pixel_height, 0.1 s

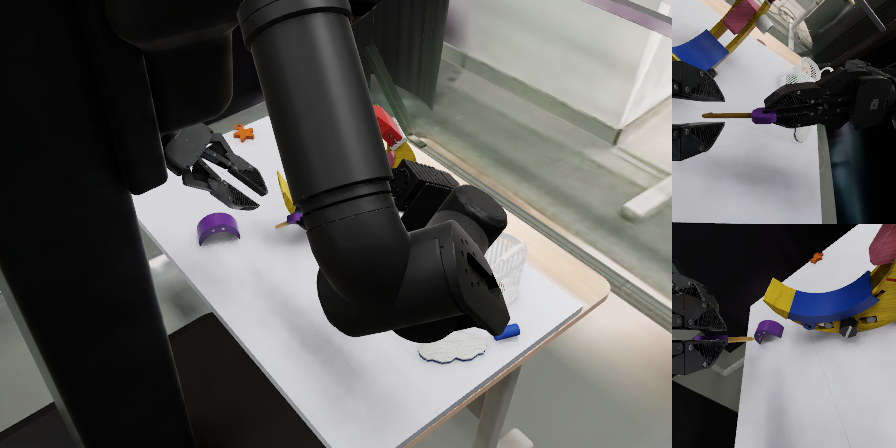R -43 723 794, -65 60 47, -2 60 -80, 11. L -125 717 839, 77 61 -18, -47 35 -81, 24. Camera 898, 0 68 73, 100 0 0

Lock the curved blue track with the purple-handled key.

R306219175500500500489 L248194187499500501501
